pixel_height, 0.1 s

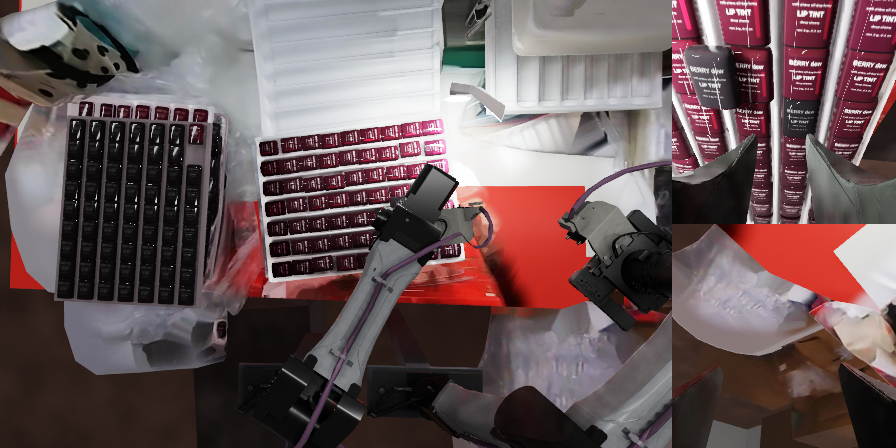R 393 658 -68, -1 100 -2, 69 2 73, 87. L 52 792 19, 13 99 6, 14 4 -99, 35. Camera 939, -6 100 4, 100 6 0

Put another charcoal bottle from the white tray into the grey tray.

R621284281500500500501 L387236128495502506499
